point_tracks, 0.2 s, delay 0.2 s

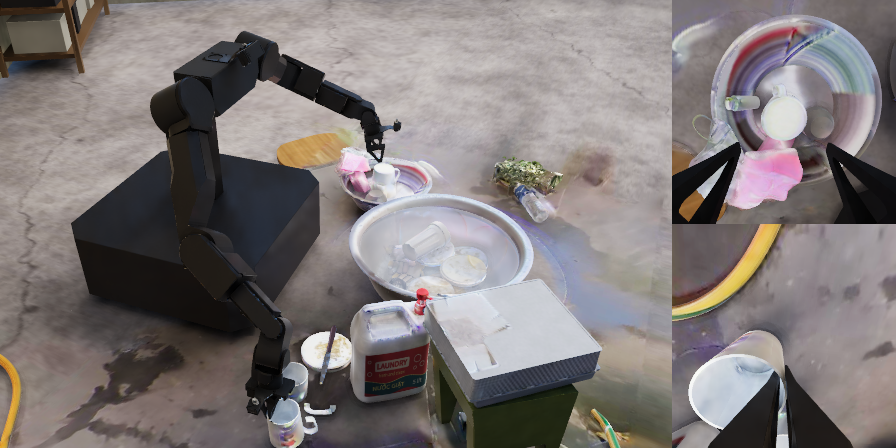R -159 453 1544, -7 91 40, -95 -19 26, 5. L 158 -262 2388, 28 79 55, -1 57 -82, 98. Camera 1331, 0 -83 -56
0: (270.9, 372.2, 1.496)
1: (274.1, 415.0, 1.541)
2: (264.3, 412.3, 1.547)
10: (370.8, 124.5, 2.322)
11: (379.7, 160.8, 2.339)
12: (378.2, 145.4, 2.436)

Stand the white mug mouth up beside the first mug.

0: (272.3, 375.1, 1.502)
1: (274.5, 417.4, 1.547)
2: (266.8, 415.1, 1.552)
10: (370.5, 125.5, 2.323)
11: (379.7, 161.8, 2.339)
12: (377.9, 146.4, 2.438)
